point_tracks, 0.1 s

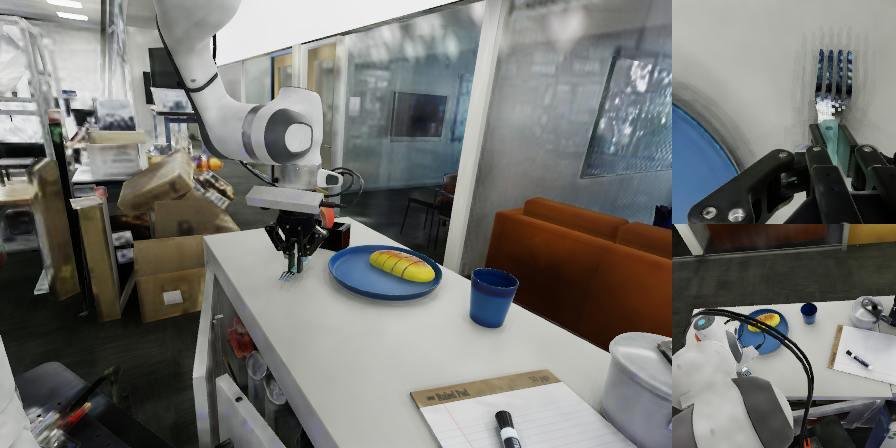R -85 88 744, -6 95 30, -96 -13 24, 15. Camera 349, 5 -95 -32
0: (297.2, 210.7, 0.708)
1: (303.5, 267.0, 0.740)
2: (287.9, 264.3, 0.748)

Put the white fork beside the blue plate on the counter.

0: (295.0, 215.9, 0.708)
1: (298.6, 270.9, 0.744)
2: (289.6, 269.4, 0.748)
